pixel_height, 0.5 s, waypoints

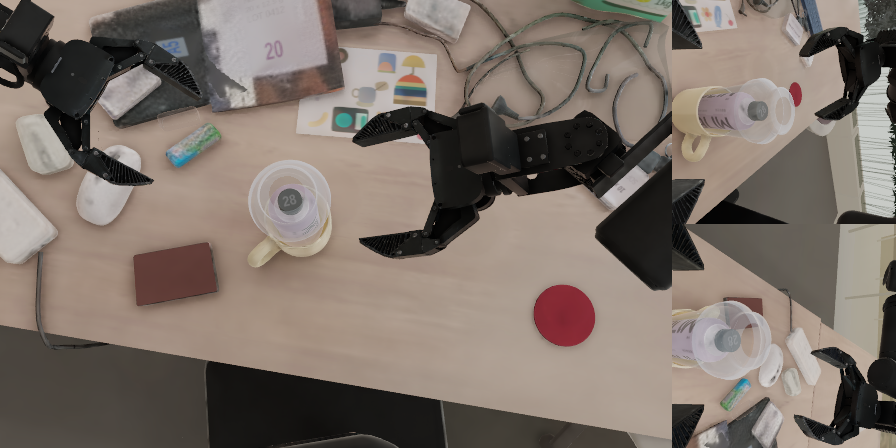R 12 584 139, -86 50 -5, -6 0 100, 108. L -168 591 189, 79 46 -40, -45 0 -89, 108. Camera 807, 0 99 17, 100 0 0

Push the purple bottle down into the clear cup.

R355189228500500500500 L190148216500500500499
